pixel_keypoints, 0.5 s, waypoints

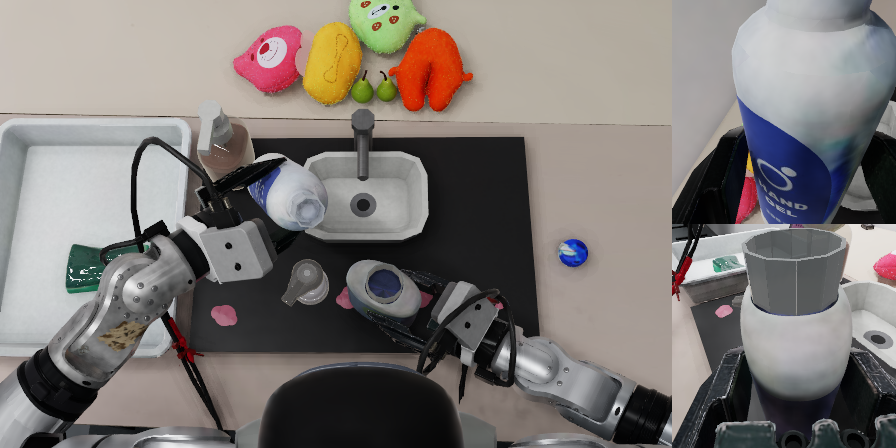R 54 76 777, -85 -35 40, 47 -83 28, 45. L -44 -31 702, 78 -51 36, 41 85 33, 54. Camera 849, -4 -33 -94

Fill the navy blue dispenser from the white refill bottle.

R656677500541636503562579497 L251604449360479454309436501
